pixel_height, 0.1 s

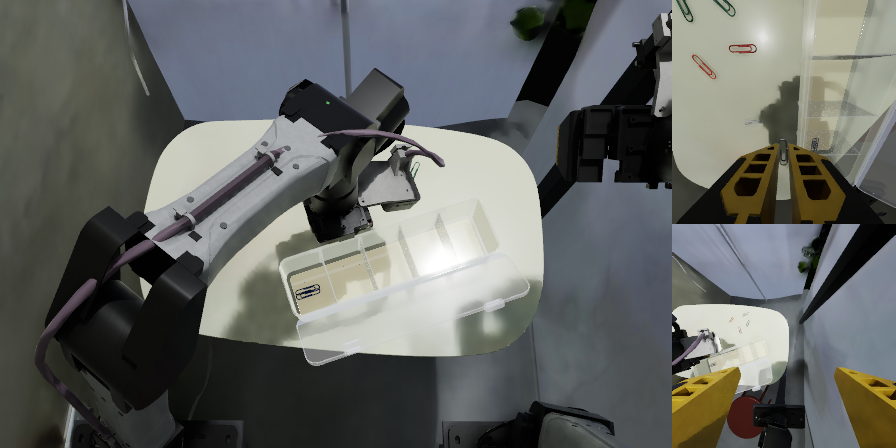R 267 552 269, -2 88 47, 100 2 0, 94. L -10 776 274, 2 100 -2, 31 -2 -95, 7. Camera 853, -1 94 33, 100 1 0

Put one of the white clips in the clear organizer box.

R632144302500500500500 L338235093503497502493
